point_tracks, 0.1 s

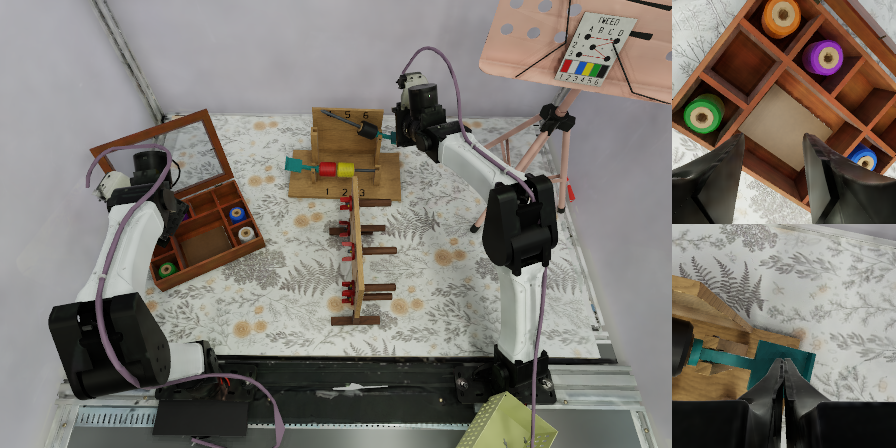R 163 -231 1013, -18 -41 90, 98 -19 11, 0. L -365 5 866, -48 10 87, 38 -87 32, 45. Camera 896, 1 -50 -87
0: (417.8, 143.2, 0.906)
1: (396.8, 133.2, 1.012)
2: (404.3, 131.9, 1.014)
10: (174.1, 220.2, 0.762)
11: (174.8, 213.5, 0.876)
12: (159.1, 239.8, 0.856)

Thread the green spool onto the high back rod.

0: (418.0, 145.9, 0.908)
1: (397.2, 137.3, 1.017)
2: (404.7, 136.0, 1.019)
10: (169.9, 242.4, 0.780)
11: (161.3, 237.9, 0.887)
12: (146.1, 263.9, 0.858)
